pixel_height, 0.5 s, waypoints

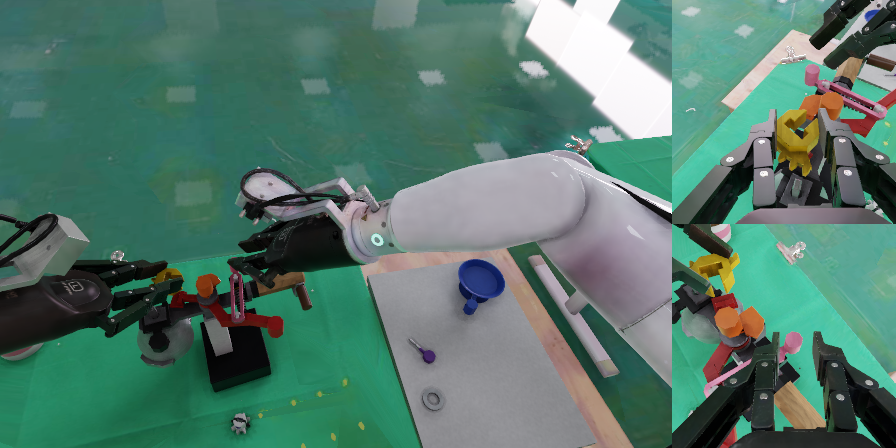R -101 500 364, -68 66 32, 37 -7 93, 28. L -198 495 318, 60 49 63, 72 -1 -69, 33. Camera 763, 6 75 65, 100 -7 0

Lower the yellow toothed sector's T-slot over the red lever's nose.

R242256263500500500501 L173282254500501501487
